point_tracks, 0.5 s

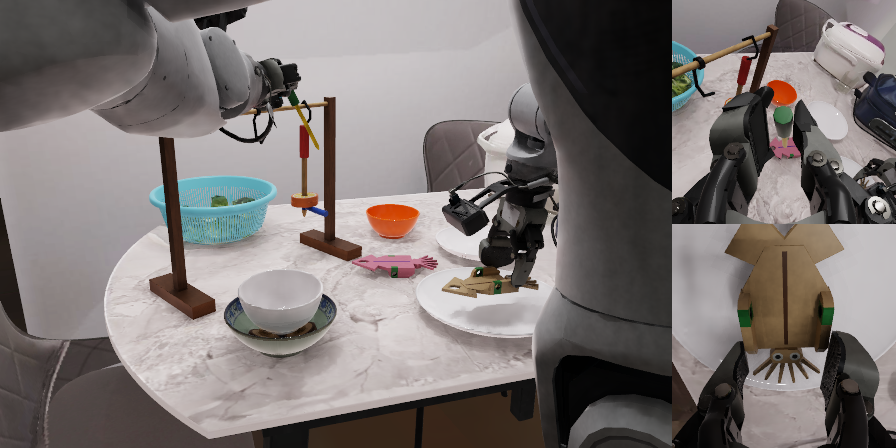R 258 74 837, -14 94 32, -27 -34 90, 60. L -72 -198 774, 29 -23 93, 90 -25 -35, 13. Camera 407, 0 -95 -32
0: (525.7, 197.4, 0.799)
1: (520.7, 284.3, 0.801)
2: (492.1, 262.0, 0.873)
10: (246.8, 82.7, 0.663)
11: (295.2, 79.3, 0.768)
12: (274.5, 87.4, 0.780)

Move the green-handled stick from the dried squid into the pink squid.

0: (526.0, 211.6, 0.807)
1: (519.2, 295.2, 0.817)
2: (495.4, 276.0, 0.875)
10: (246.7, 82.8, 0.663)
11: (290.9, 81.0, 0.770)
12: (278.6, 85.9, 0.777)
